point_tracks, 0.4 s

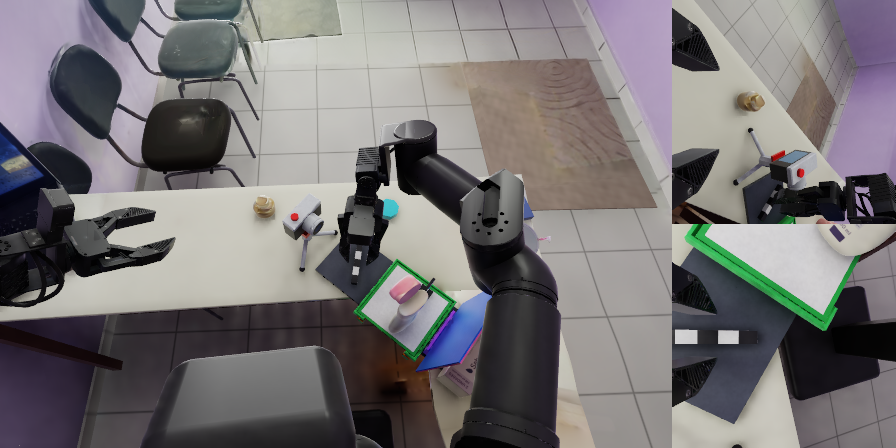R 52 77 937, -5 73 69, -99 -14 8, 39. L -335 10 777, 62 -22 75, 65 68 -34, 71. Camera 919, 0 -45 -89
0: (363.3, 219.1, 0.854)
1: (371.0, 258.9, 0.934)
2: (345.9, 255.2, 0.939)
10: (96.0, 245.3, 0.687)
11: (174.6, 245.6, 0.762)
12: (151.0, 213.5, 0.793)

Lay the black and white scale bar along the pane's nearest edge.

0: (362.4, 224.2, 0.871)
1: (361.7, 261.5, 0.952)
2: (353.4, 260.2, 0.954)
10: (96.0, 245.5, 0.688)
11: (174.8, 246.0, 0.762)
12: (150.8, 213.3, 0.793)
